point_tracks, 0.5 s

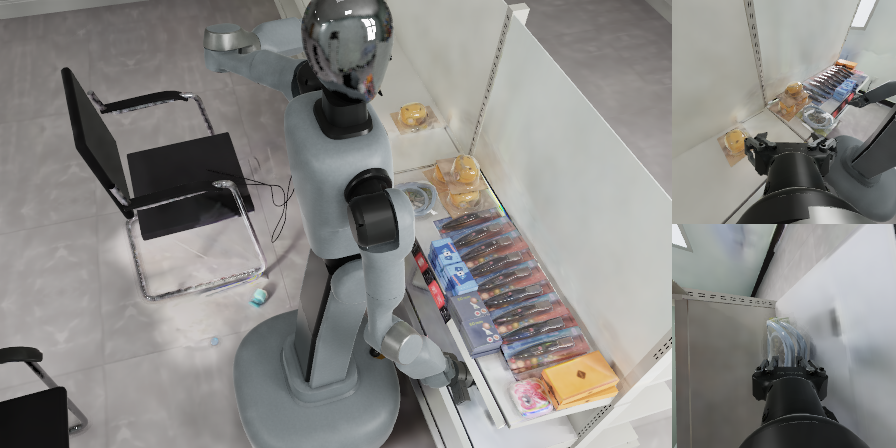R 536 486 1817, 86 26 44, -50 56 66, 36. L 128 -385 1935, 66 69 29, -46 68 -57, 102. Camera 1432, 0 -65 -76
0: (483.2, 378.7, 1.764)
1: (519.5, 380.7, 1.798)
2: (506.5, 387.9, 1.835)
10: (351.5, 76.1, 1.900)
11: (367.6, 115.4, 1.900)
12: (383.7, 94.1, 1.970)

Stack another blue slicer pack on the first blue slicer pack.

0: (483.0, 379.5, 1.763)
1: (518.5, 382.0, 1.800)
2: (507.1, 388.2, 1.832)
10: (351.4, 76.2, 1.900)
11: (367.5, 115.5, 1.900)
12: (383.6, 94.2, 1.970)
